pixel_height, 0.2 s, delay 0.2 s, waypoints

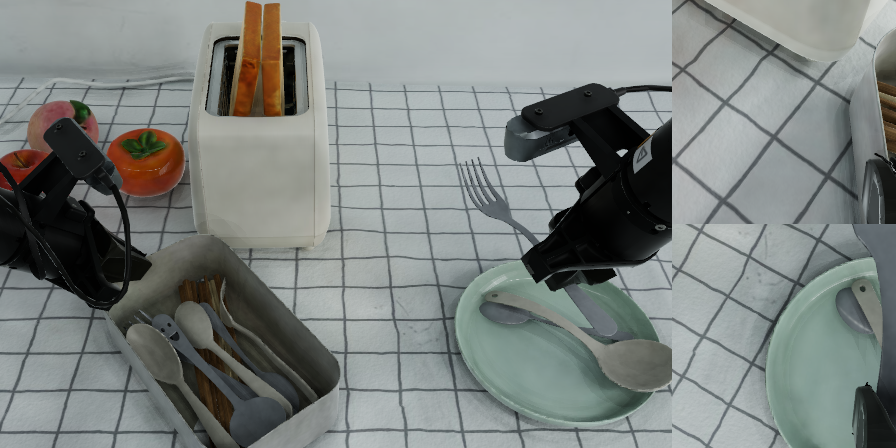R 182 390 372, -20 93 32, 86 1 52, 11. L -173 464 438, 53 74 41, 62 -1 -78, 2. Camera 520, 2 68 73, 100 -2 0

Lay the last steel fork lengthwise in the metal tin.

R466286116500500500489 L132264056500500500498
